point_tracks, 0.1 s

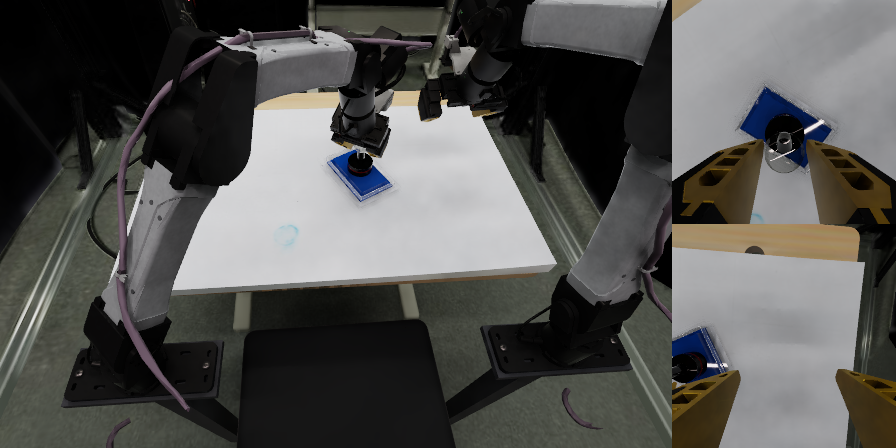R 231 -220 723, -9 23 97, 99 -12 12, 93. L 52 -155 727, 12 31 94, 91 36 -23, 42. Camera 579, 3 -59 -80
0: (480.9, 75.4, 0.607)
1: (425.0, 115.7, 0.716)
2: (479.0, 110.9, 0.730)
10: (358.4, 110.6, 0.614)
11: (376.1, 151.5, 0.720)
12: (347.7, 142.0, 0.734)

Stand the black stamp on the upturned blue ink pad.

0: (480.9, 75.4, 0.607)
1: (424.9, 115.7, 0.716)
2: (479.1, 110.8, 0.730)
10: (358.2, 108.0, 0.609)
11: (380.5, 150.3, 0.714)
12: (344.0, 138.5, 0.731)
